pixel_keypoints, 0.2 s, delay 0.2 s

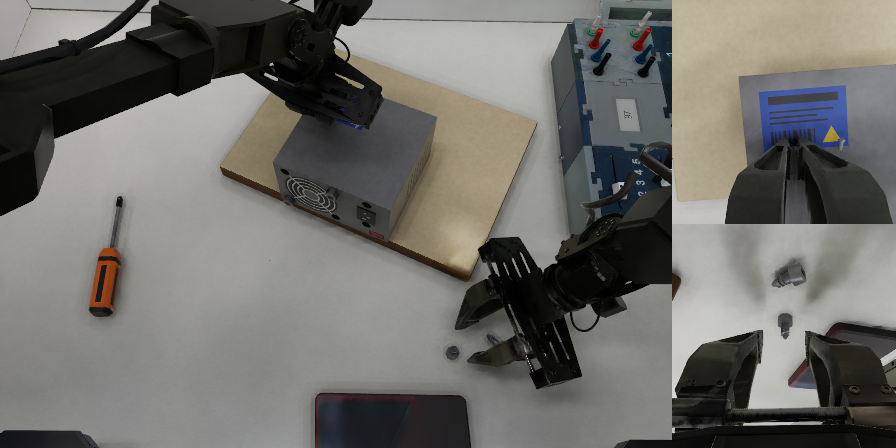R 152 126 635, -45 50 74, 25 86 -44, 33. L -9 -133 680, 21 15 97, 85 46 -26, 3. Camera 677, -4 -44 -89

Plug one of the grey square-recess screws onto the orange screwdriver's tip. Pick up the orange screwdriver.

R715603500630640499644702502 L465270501508343497477320504
